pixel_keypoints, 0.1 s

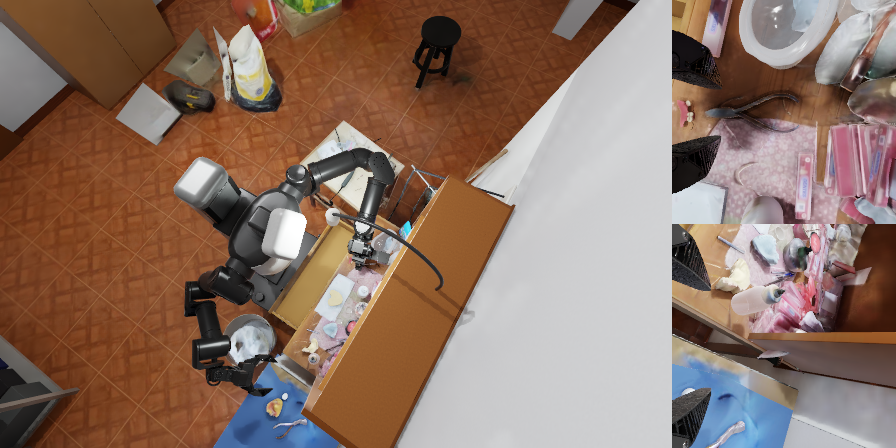R -242 616 1298, 79 29 53, -12 93 -33, 92. L 126 183 1542, 13 36 92, -34 89 -30, 47. Camera 1705, 0 -32 -95

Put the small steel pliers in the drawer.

L524548517524565517527551514
